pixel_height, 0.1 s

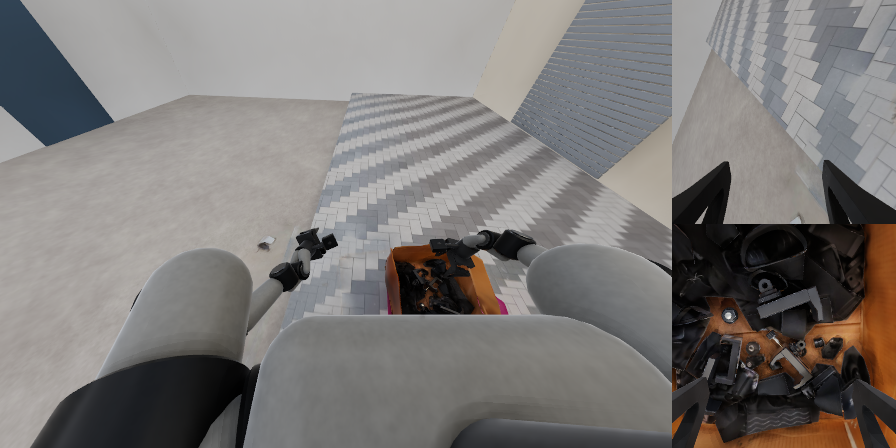R 391 596 369, -27 96 3, 7 -1 100, 89. L -61 556 471, 34 35 87, 41 78 -47, 55. Base. Camera 964, 0 72 69, 100 0 0

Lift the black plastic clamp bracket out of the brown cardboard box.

R436268348499491499499 L320236408500500500501 B500500500
